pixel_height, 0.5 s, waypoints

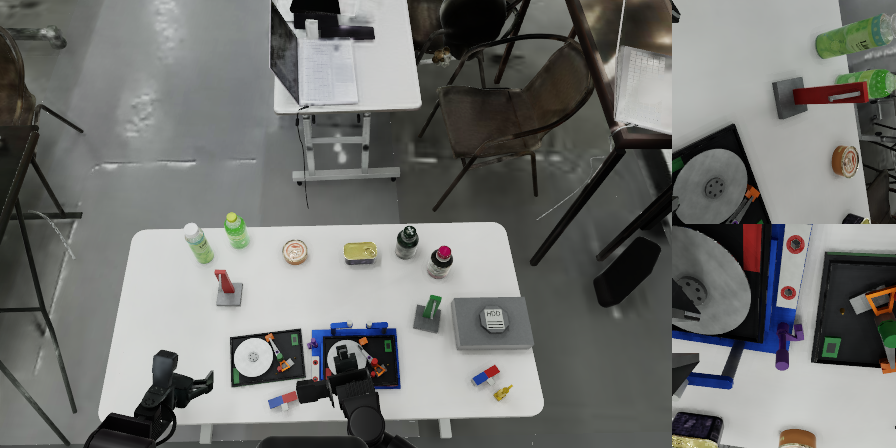R 11 1343 367, -12 74 66, -16 -67 72, 23. L -362 1283 321, 19 67 72, 97 0 -25, 105. Camera 1437, 0 87 49, 100 0 0

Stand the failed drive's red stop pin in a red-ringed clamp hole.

R354360093494546550499 L193366153
